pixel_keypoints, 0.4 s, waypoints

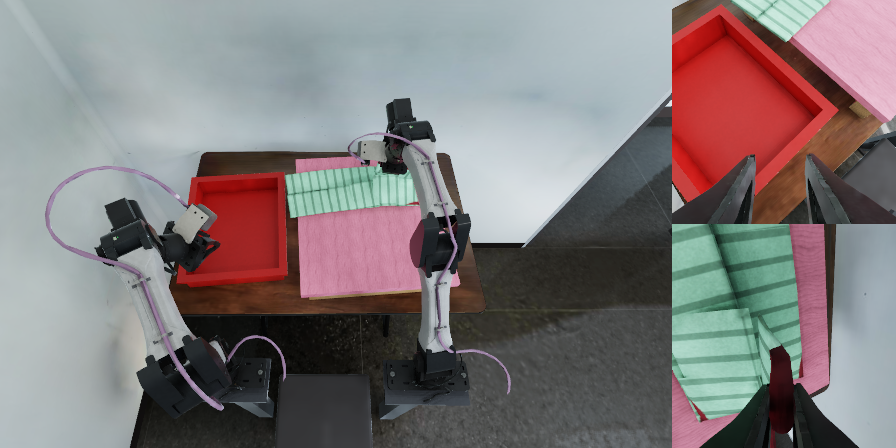R 150 -177 1039, -6 6 100, 8 -99 7, 11. L -287 40 837, 42 -8 90, 79 53 -32, 30. Camera 1009, 2 -53 -85

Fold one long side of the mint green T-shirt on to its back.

R559400532551428525551418527 L331537500383536499366516501
